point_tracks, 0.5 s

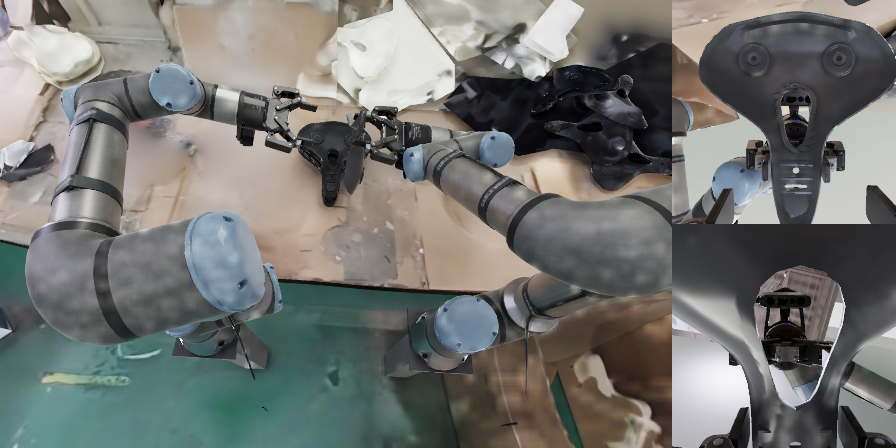R 47 -216 805, -97 -11 -22, -5 96 -27, 62. L -47 -222 798, 96 15 25, 7 -95 29, 88. Camera 959, 2 -46 -89
0: (405.4, 138.0, 0.831)
1: (357.2, 113.8, 0.816)
2: (356.2, 145.6, 0.794)
10: (262.0, 113.7, 0.768)
11: (317.5, 105.6, 0.814)
12: (313.2, 147.0, 0.782)

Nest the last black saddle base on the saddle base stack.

0: (396.7, 137.1, 0.821)
1: (348.5, 117.6, 0.796)
2: (347.3, 133.9, 0.784)
10: (262.0, 113.8, 0.768)
11: (317.5, 105.7, 0.814)
12: (313.3, 146.9, 0.782)
